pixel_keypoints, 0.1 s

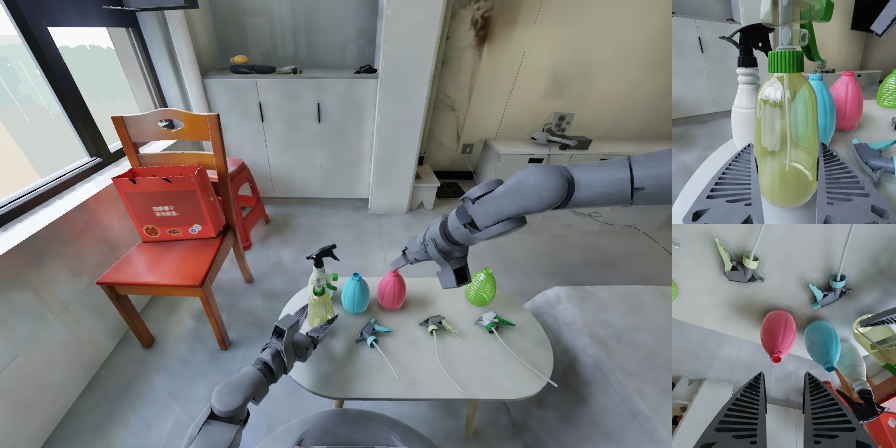R 182 107 733, -20 38 91, -92 23 -30, 51. L -42 264 806, 48 -27 83, 87 29 -41, 82. Base. Camera 735, -1 -81 -58

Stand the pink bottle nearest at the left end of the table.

R593543511582555512558566511 L462670505495639514477626494 B500500500
